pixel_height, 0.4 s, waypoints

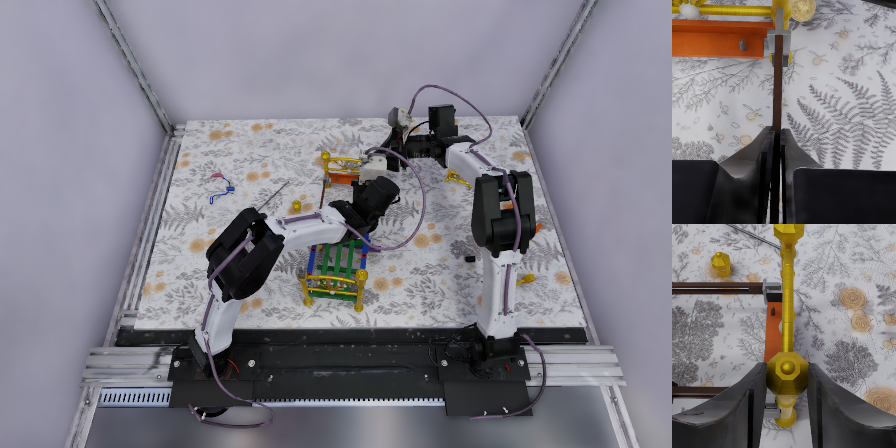R 88 806 675, -97 22 13, 13 -1 99, 25. L 72 851 584, 12 47 87, 99 -2 -13, 5. Camera 949, -2 86 51, 100 2 0

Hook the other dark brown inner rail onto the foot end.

R375159142499500500475 L369198092499501501495
